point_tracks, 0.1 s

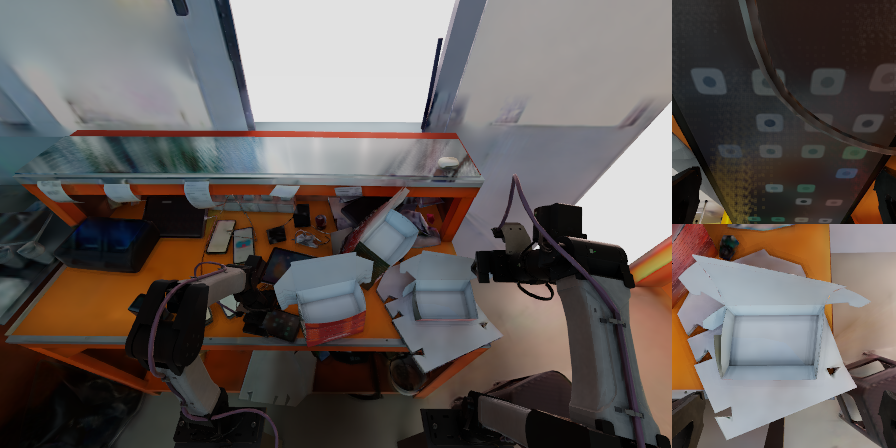R 376 106 627, 0 22 98, 100 1 0, 90. L -203 307 841, 27 71 65, 28 -70 66, 89. Camera 846, 0 -67 -74
0: (531.3, 265.5, 0.510)
1: (471.7, 268.5, 0.627)
2: (518.1, 269.0, 0.627)
10: (254.1, 300.9, 0.763)
11: (279.2, 305.3, 0.877)
12: (264.2, 337.7, 0.805)

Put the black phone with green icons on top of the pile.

10: (254.1, 300.9, 0.763)
11: (279.1, 305.6, 0.876)
12: (264.3, 337.4, 0.806)
